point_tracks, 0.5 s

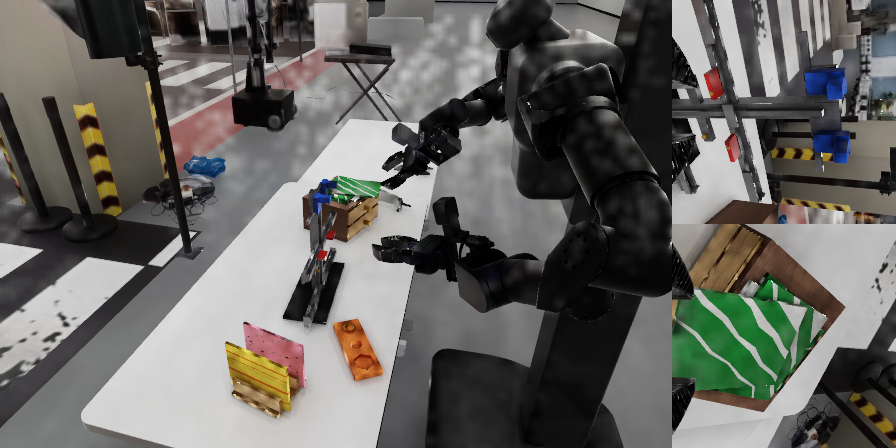R 157 -151 1427, -59 32 74, 14 -86 48, 54. L 107 53 1055, -75 -8 66, 64 -38 67, 31. Camera 797, 0 -87 -50
0: (412.9, 160.3, 1.337)
1: (384.7, 185.9, 1.409)
2: (386.8, 166.9, 1.444)
10: (426.8, 252.8, 0.975)
11: (387.8, 242.0, 1.072)
12: (375.3, 251.2, 1.037)

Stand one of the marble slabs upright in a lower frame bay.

0: (418.8, 190.9, 1.339)
1: (390.7, 201.6, 1.439)
2: (394.0, 178.8, 1.439)
10: (426.7, 252.8, 0.975)
11: (387.8, 241.9, 1.072)
12: (375.2, 251.2, 1.037)
